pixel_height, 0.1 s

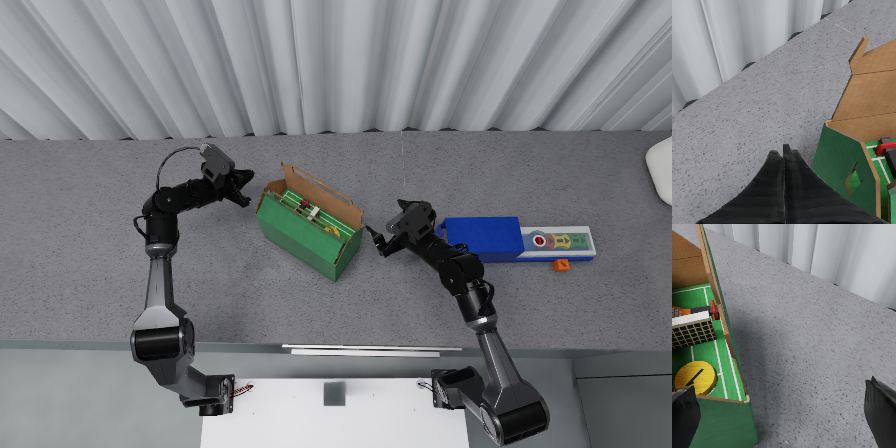R 116 812 350, -50 53 68, 78 -5 62, 90. L -207 837 471, 57 54 62, 74 0 -68, 0. Camera 1056, 0 92 38, 100 0 0

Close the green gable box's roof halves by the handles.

R377226243493484503506 L248175219500500500500
